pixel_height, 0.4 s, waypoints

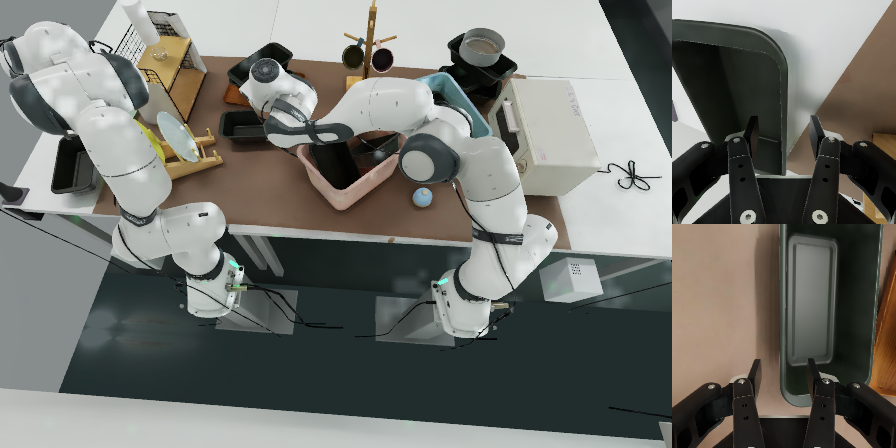R -225 857 751, -18 95 27, -6 -28 96, 46. L -842 862 719, -19 90 -39, 93 29 21, 49. Camera 951, 1 91 42, 100 -1 0

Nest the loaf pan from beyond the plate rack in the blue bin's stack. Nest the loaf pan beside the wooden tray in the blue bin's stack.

R270135062500500500501 L095150047500501500500
